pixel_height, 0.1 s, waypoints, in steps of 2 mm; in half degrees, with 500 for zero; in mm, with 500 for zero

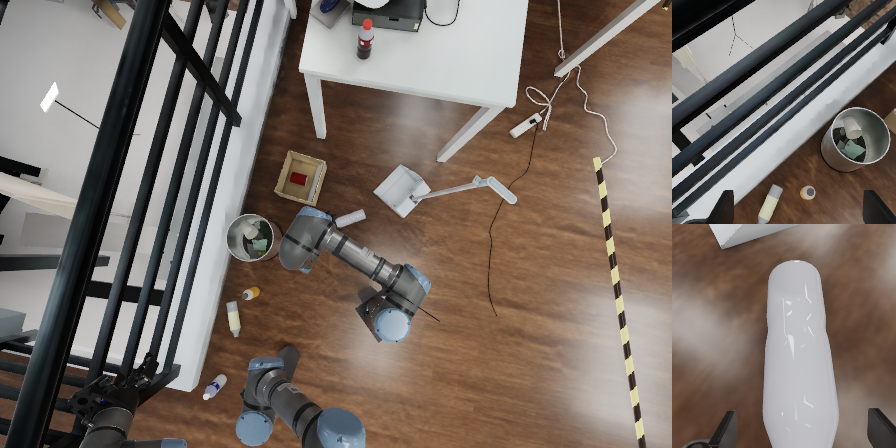R 15 1779 188, 60 77 22, 34 0 -94, 87. L -530 862 -288, -28 87 40, 81 0 58, 88. Camera 1837, 0 99 10, 100 0 0

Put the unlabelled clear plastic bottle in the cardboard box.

R341222021500501500499
